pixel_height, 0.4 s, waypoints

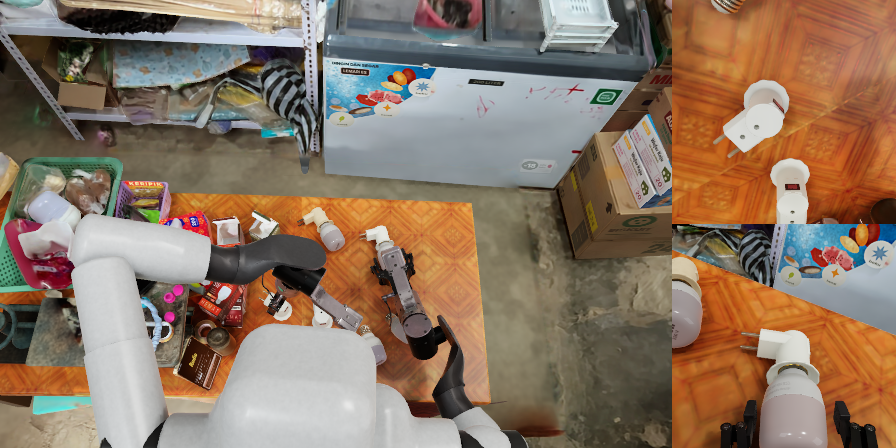R 136 1207 485, -16 46 87, 94 -18 28, 64. L -118 1133 366, -21 97 11, -49 0 -87, 54. Camera 1240, 0 90 43, 100 0 0

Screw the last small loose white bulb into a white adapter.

R395259082500499501503 L281297107500500500499
